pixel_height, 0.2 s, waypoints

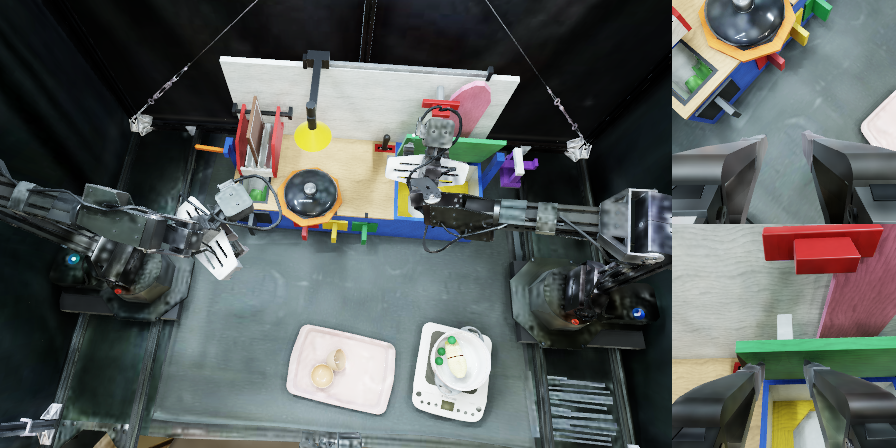R 182 748 477, 7 47 88, 100 3 -9, 29. L -177 754 266, 38 89 26, 58 -2 -81, 25. Camera 990, 1 93 38, 100 -1 0

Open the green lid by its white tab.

R422134255502498498501 L239246227501500503501
